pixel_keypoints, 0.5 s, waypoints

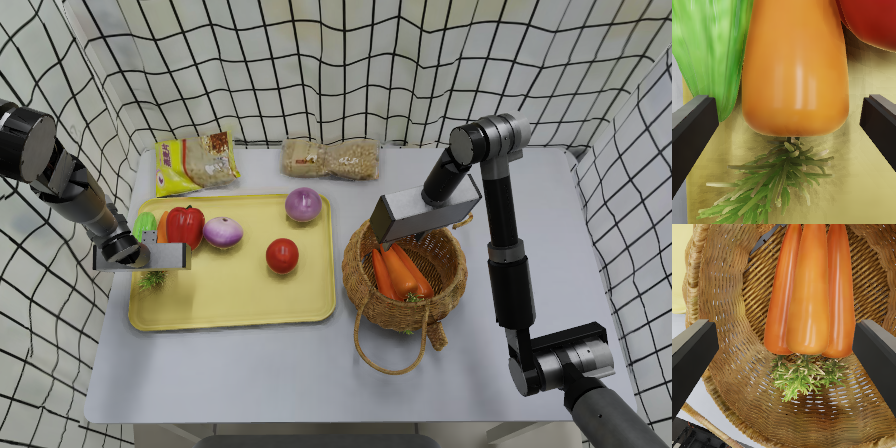R 118 30 890, -15 44 88, 93 -24 28, 56. L -364 78 1027, -16 14 98, 99 -1 16, 58. Camera 981, 0 -49 -87

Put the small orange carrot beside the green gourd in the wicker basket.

R587477500546533500587516501 L310550503333557500312558505
